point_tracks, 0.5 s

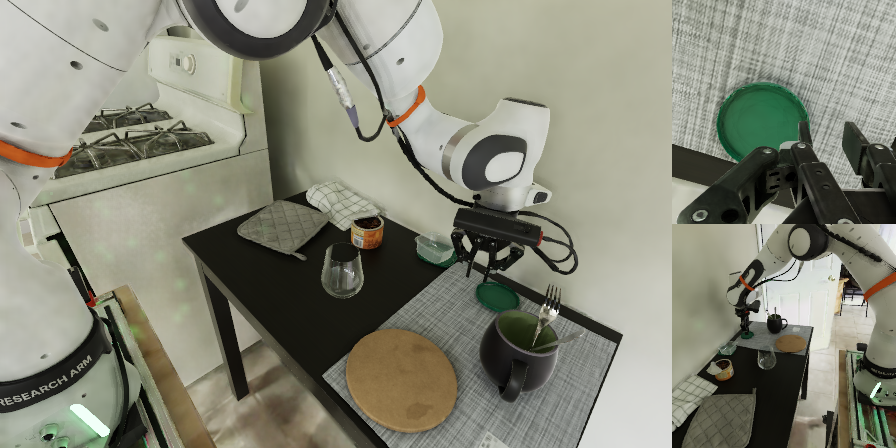R 298 104 694, 1 86 52, -86 -25 44, 30. Camera 518, 1 -85 -53
0: (490.6, 224.8, 0.631)
1: (490.1, 277.3, 0.682)
2: (465.3, 269.7, 0.705)

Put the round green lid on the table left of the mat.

0: (498.8, 226.5, 0.637)
1: (496.1, 278.3, 0.690)
2: (471.5, 270.2, 0.712)
